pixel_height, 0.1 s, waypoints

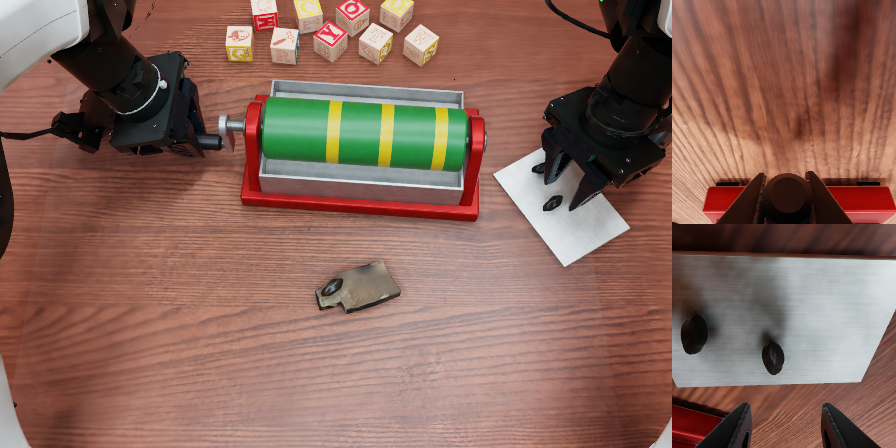R 234 659 345, -21 95 -23, 56 -8 -82, 33. L -154 676 412, 38 92 -1, 8 -3 100, 18. Camera 715, 0 91 42, 100 0 0

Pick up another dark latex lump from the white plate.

R567180054506498504501 L195156028495500501495
